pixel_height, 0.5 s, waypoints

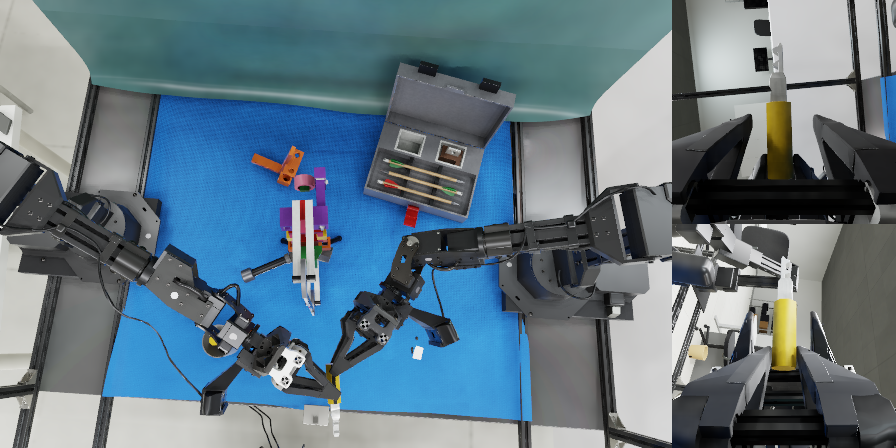R 11 711 -27, -57 1 -82, 11 -99 -9, 17. L 1 715 -57, 82 14 -55, -10 99 10, 45. Camera 1047, 1 97 25, 100 -1 0

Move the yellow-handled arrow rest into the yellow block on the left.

R338368336500500500483 L331389335497499500455
